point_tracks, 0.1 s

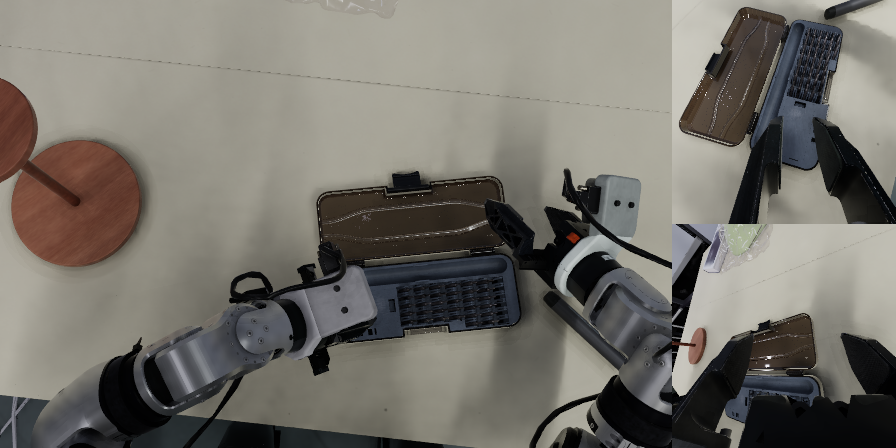R 192 -14 783, -42 -57 71, 83 6 55, 83. L 27 84 776, 69 -9 72, 33 92 -21, 25. Camera 833, 0 -22 -98
0: (601.1, 283.6, 0.698)
1: (486.9, 206.6, 0.754)
2: (557.2, 214.1, 0.811)
10: (274.2, 328.4, 0.690)
11: (370.4, 327.4, 0.771)
12: (355.1, 285.4, 0.780)

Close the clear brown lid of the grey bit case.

0: (593.0, 280.2, 0.697)
1: (477.8, 202.9, 0.749)
2: (546.8, 210.6, 0.809)
10: (274.2, 328.4, 0.690)
11: (370.3, 327.4, 0.771)
12: (355.1, 285.5, 0.780)
